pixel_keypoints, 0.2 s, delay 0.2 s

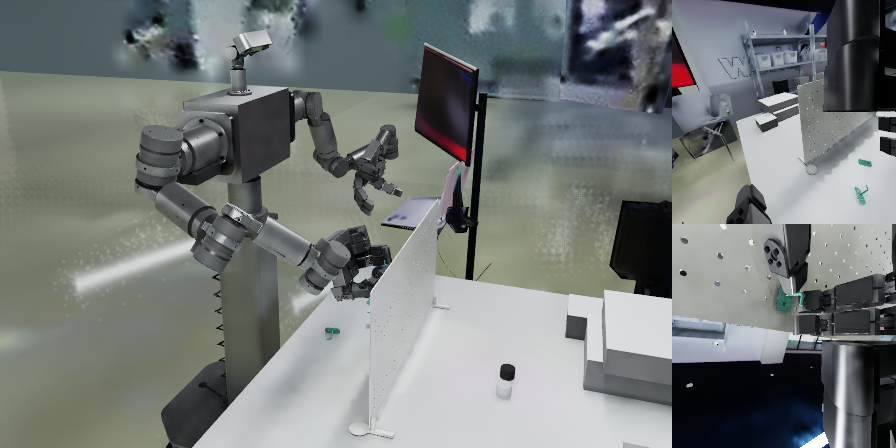R 143 103 1724, 97 -7 -23, -7 82 -56, 13, tips -109 -57 137, -101 -70 134, -77 -84 132, -51 -80 42, -35 -101 42. L 196 -115 2286, 87 47 -16, -19 2 -98, 168, tips -105 4 160, -204 187 112, -182 211 113, -47 84 41, -29 104 40. Camera 1015, 0 -94 -34

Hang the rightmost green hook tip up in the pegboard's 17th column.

R511561499555553498555564501t500500500i500500500r500500500l500500500 Lt500500500i500500500m500500500r500500499l500500499
